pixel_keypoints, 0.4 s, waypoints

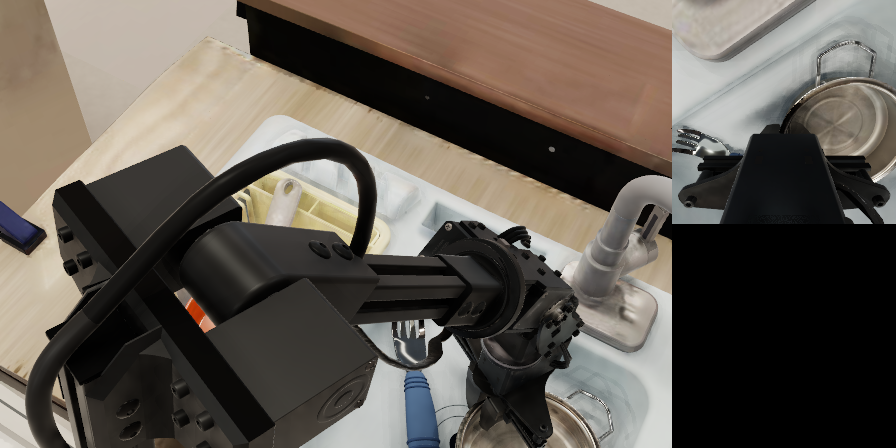R 111 129 601, 1 58 82, 46 72 -52, 9. Camera 614, 0 -58 -82

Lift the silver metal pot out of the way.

R679539388643672405660708411
